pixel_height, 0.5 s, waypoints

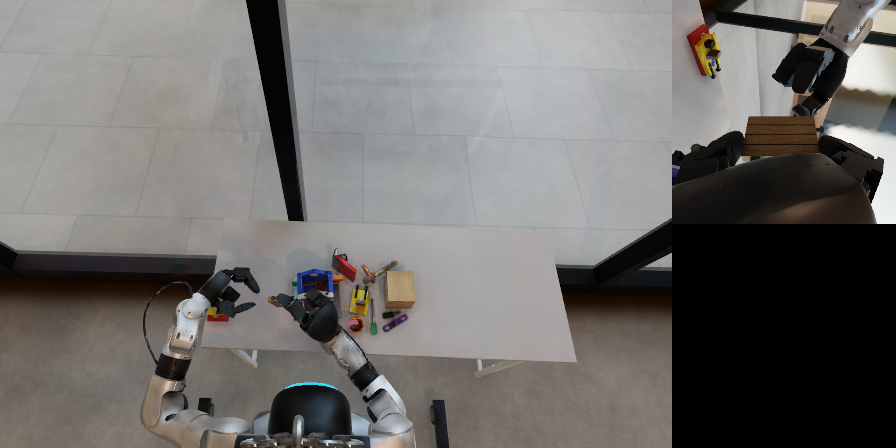R -101 899 253, -86 15 49, -20 -98 -6, 67, tips -23 46 131, -27 122 125, -51 43 53. L -172 894 265, 94 28 -19, 19 2 98, 23, tips 20 66 125, 15 90 124, 47 33 51. Camera 1110, 1 89 45, 100 -2 0

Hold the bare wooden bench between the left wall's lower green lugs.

R285304211500500500456i500500500 L267300202501502503506t500501500i500500500
